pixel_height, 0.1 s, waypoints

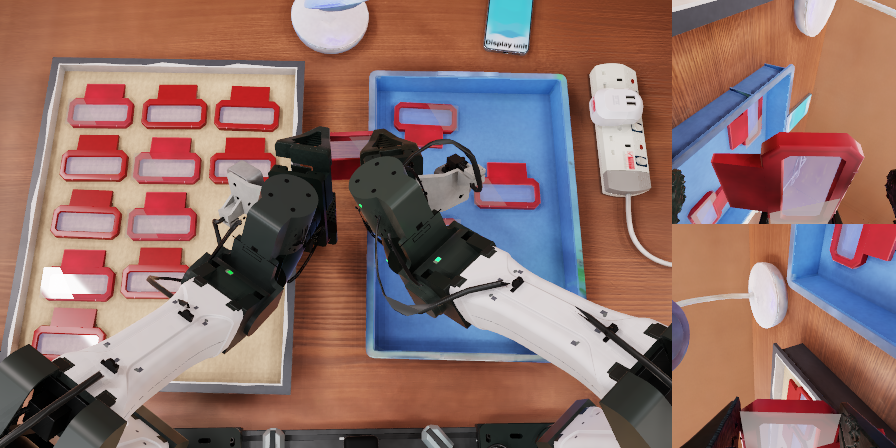R 49 742 328, -14 52 84, 7 85 -52, 45. L -21 749 311, 34 47 81, -4 -86 52, 91. Camera 888, -1 95 30, 100 1 0

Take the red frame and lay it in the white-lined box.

R380152146500499500486 L329162134500499501501
